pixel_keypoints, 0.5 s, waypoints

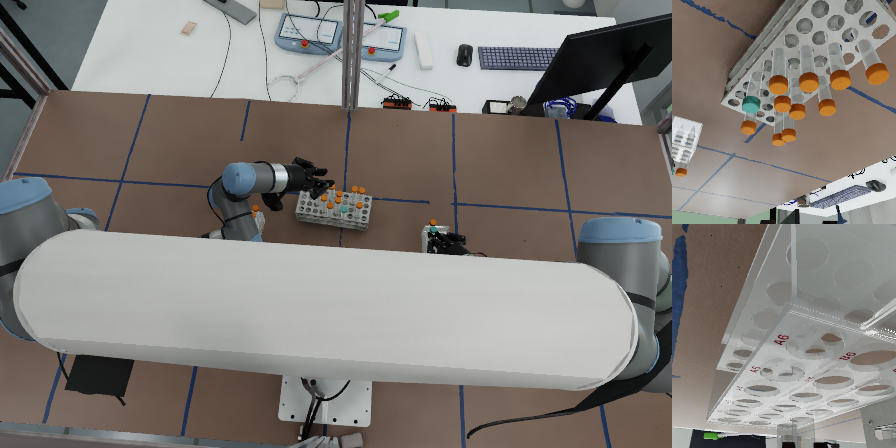R 309 35 1406, -34 -48 81, -92 36 -17, 15. L -29 -134 1294, 69 -8 72, -48 -80 36, 36. Camera 1394, 0 -42 -91

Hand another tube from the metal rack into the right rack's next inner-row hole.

R618546501600515501594518503 L458438505485420501496445499
